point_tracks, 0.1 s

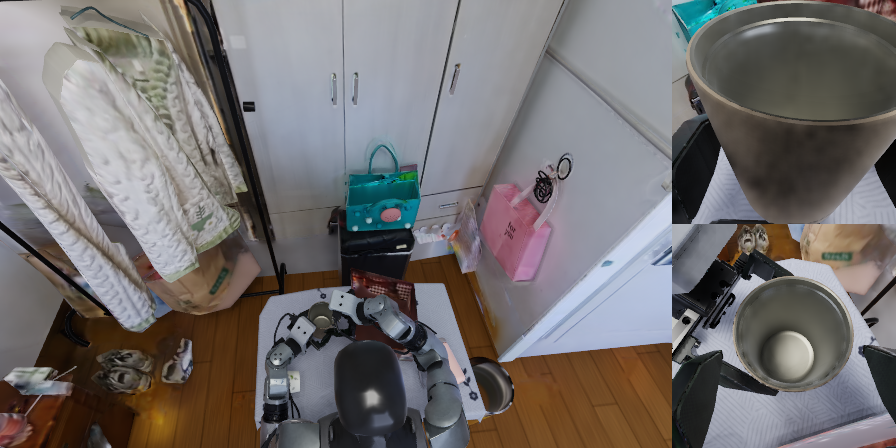R -13 243 937, -74 25 63, 21 -80 56, 81. L -40 272 986, 63 -41 66, 74 59 -34, 75. Camera 1063, -1 -63 -77
0: (367.0, 311.1, 0.861)
1: (327.1, 334.0, 0.908)
2: (335.2, 298.0, 0.965)
10: (290.9, 348.8, 0.907)
11: (334.1, 332.8, 0.970)
12: (309.5, 309.6, 1.002)

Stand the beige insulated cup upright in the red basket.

0: (361.7, 311.9, 0.875)
1: (322.8, 334.4, 0.923)
2: (331.4, 298.7, 0.980)
10: (291.0, 348.7, 0.907)
11: (333.7, 332.3, 0.970)
12: (310.0, 310.0, 1.001)
